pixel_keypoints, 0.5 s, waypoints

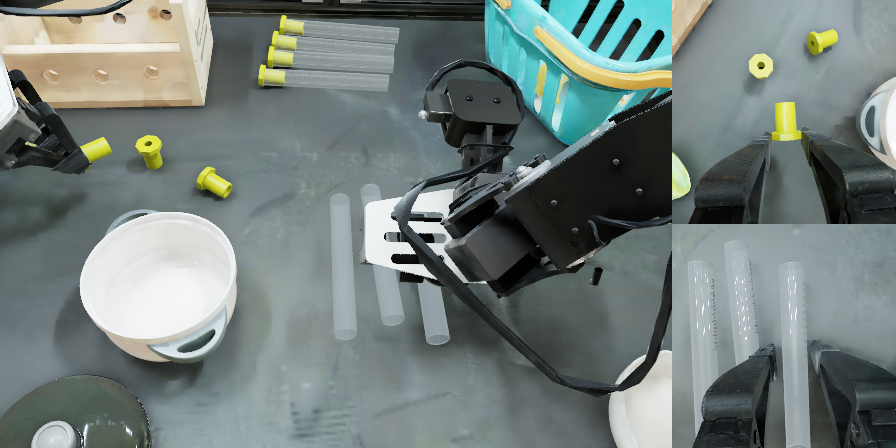R 78 31 504, -15 14 98, 99 5 14, 24. L -229 -60 497, 42 34 84, 62 56 -54, 21. Camera 426, 2 -62 -78

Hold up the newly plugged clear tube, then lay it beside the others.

R649509477579536484601538478 L150221449278381468270363447
